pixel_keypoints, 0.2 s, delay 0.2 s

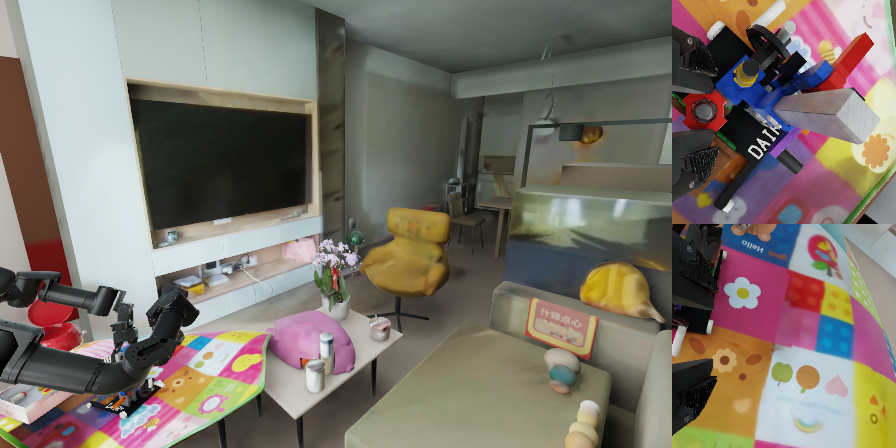R -687 481 1292, -20 72 67, 95 31 -5, 46. L -872 603 1299, 14 98 -15, -91 6 -40, 31. Camera 1021, 0 -97 -24

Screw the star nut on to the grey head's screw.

R331651500328667500344677500 L294670501290716505295715493
